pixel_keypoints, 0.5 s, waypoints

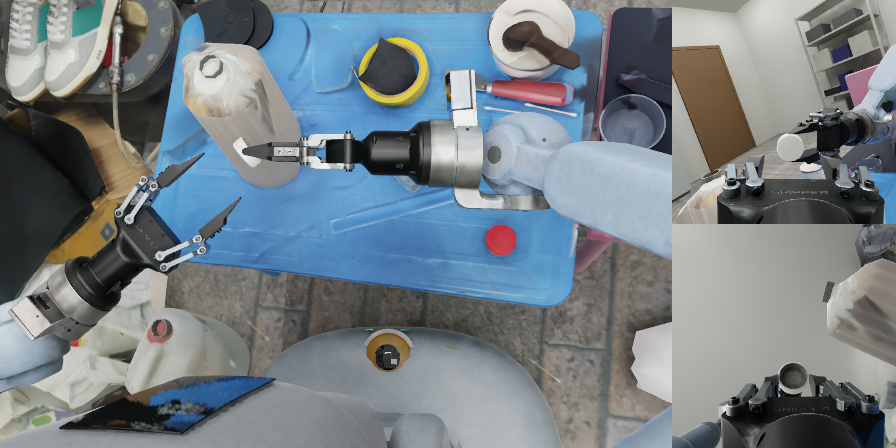R -89 -80 705, -100 -2 5, 5 -9 99, 34. L -133 -49 712, 77 -63 -8, 63 77 4, 63. Camera 1333, -26 -19 -95

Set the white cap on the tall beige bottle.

R528394500417391510424393490 L329499495421422491397377494
